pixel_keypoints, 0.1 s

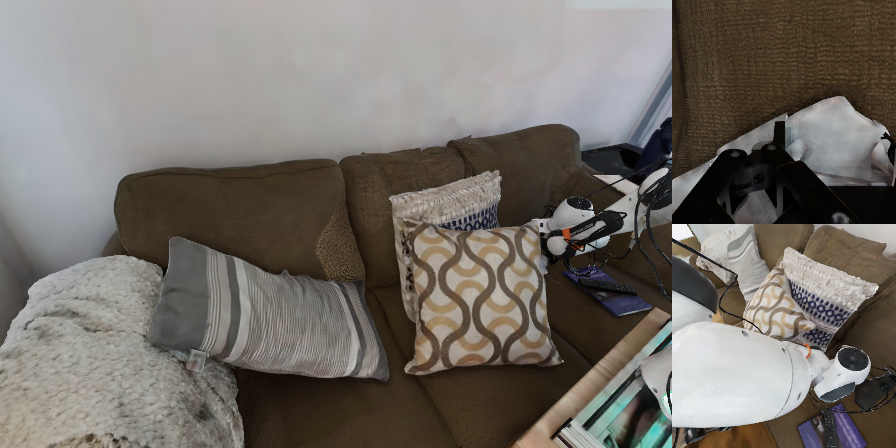R 833 137 1343, 9 61 79, 42 69 -59, 61. Camera 871, 5 -82 -57

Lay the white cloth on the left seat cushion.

R718519486702539478710551495
